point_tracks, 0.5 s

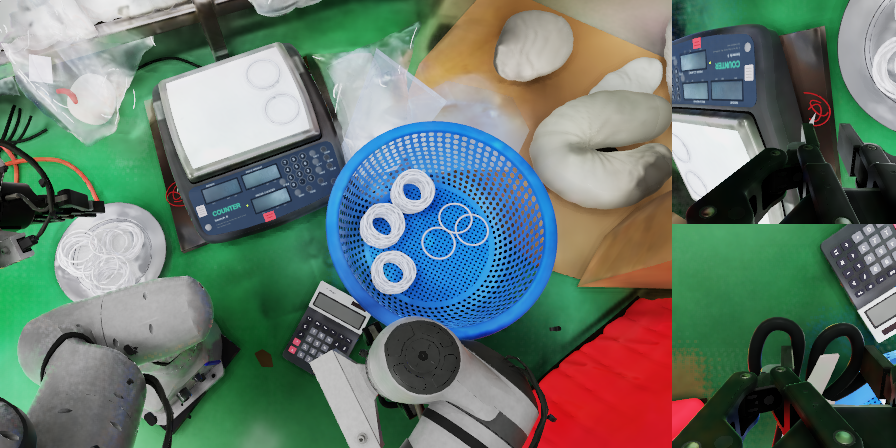R 81 236 777, 0 32 95, -45 -84 29, 56. L -441 -26 878, 53 2 85, -82 24 51, 24. Camera 1033, 0 -31 -95
0: (395.2, 367.7, 0.663)
1: (398.0, 393.3, 0.766)
2: (375.3, 349.3, 0.788)
10: (21.3, 206.5, 0.777)
11: (86.0, 212.6, 0.890)
12: (99.8, 206.4, 0.867)

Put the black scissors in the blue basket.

0: (397.4, 366.8, 0.661)
1: (392.9, 380.7, 0.769)
2: (382.5, 360.1, 0.780)
10: (-41.2, 297.9, 0.772)
11: (35.2, 279.6, 0.880)
12: (39.2, 265.1, 0.855)
